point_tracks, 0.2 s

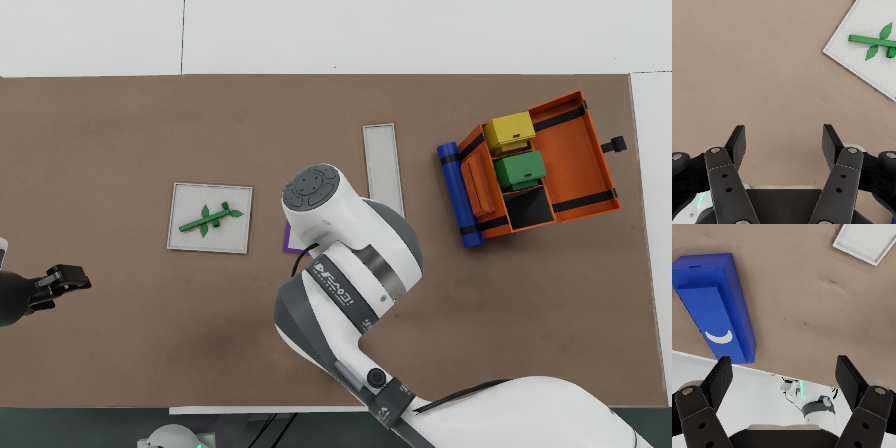R 50 122 693, 21 47 86, 90 -44 2, 87. L -442 113 602, 1 12 99, 88 -48 5, 64. Camera 870, -1 -12 -99
0: (351.1, 265.0, 0.590)
1: (337.1, 301.2, 0.692)
2: (387.4, 276.0, 0.694)
10: (-0.1, 298.8, 0.483)
11: (90.4, 280.2, 0.604)
12: (43.9, 305.0, 0.600)

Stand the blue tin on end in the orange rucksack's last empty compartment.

0: (328.0, 261.3, 0.616)
1: (320.4, 302.1, 0.712)
2: (369.6, 277.1, 0.713)
10: (0.0, 298.7, 0.483)
11: (90.5, 280.2, 0.604)
12: (43.8, 305.1, 0.600)
